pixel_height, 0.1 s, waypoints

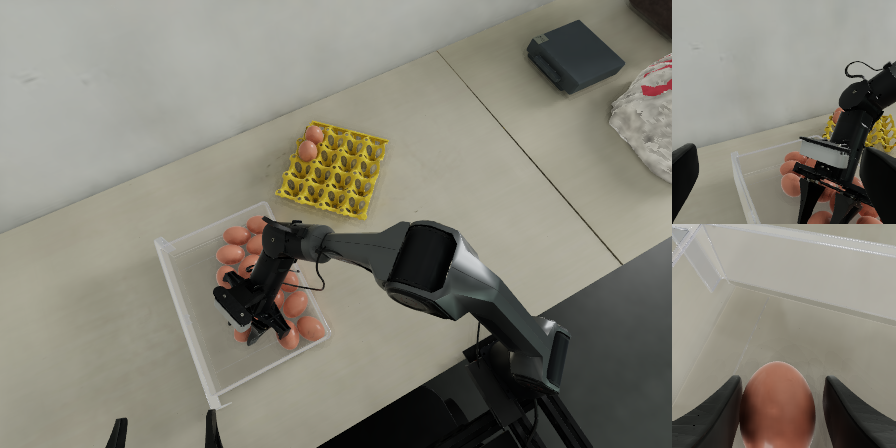R -186 718 83, -43 70 -57, -73 10 68, 49. L -216 508 -57, -8 1 100, 99 11 8, 99. Camera 755, -1 92 39, 100 1 0

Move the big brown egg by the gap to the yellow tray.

R243327034501503501499 L166426247
